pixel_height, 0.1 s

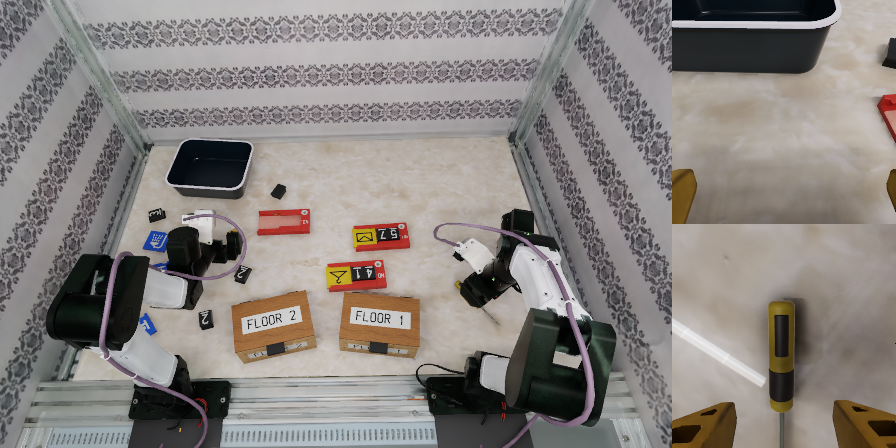R 292 831 381, -10 98 17, 79 -3 61, 45. L -327 837 544, 3 44 90, 100 1 -4, 93. Camera 893, -2 83 56, 100 3 0

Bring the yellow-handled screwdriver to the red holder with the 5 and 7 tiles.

R476291060498500503499
